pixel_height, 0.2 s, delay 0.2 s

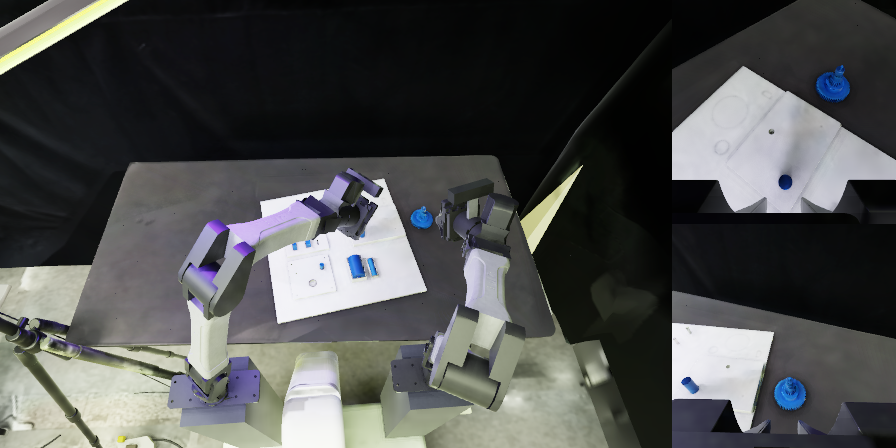R 251 786 538, -29 42 86, 95 0 32, 26. L 39 844 555, 46 72 52, 75 0 -66, 33. Camera 926, -1 83 56, 100 2 0

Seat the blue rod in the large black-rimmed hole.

R444220140500500500501 L357227084502500499501
